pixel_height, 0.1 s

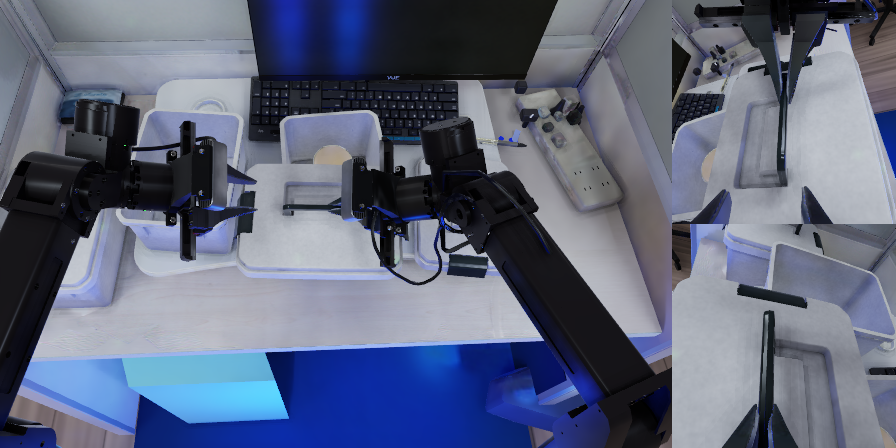R 19 627 366, -86 49 16, 0 -30 95, 7. L -99 576 353, 86 46 20, 6 30 -95, 35. Camera 863, 2 88 48, 100 -3 0

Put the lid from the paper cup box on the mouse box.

R336212233497498500493 L254201287497505502501
